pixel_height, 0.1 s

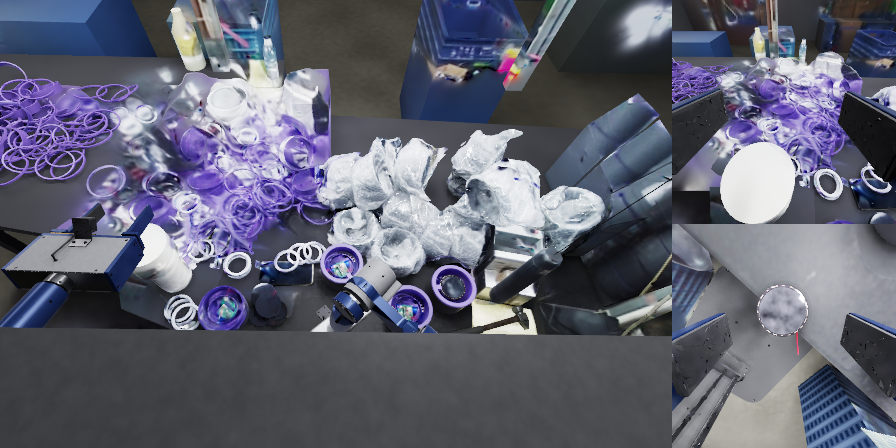R 18 791 165, -5 100 7, 78 0 63, 86. L -392 527 332, 2 36 93, 100 0 -2, 86. Base. Head 0 60. Camera 876, 3 86 51, 100 -3 0

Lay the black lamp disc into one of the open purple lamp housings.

R331337058496502497500 L123213349 B500500500
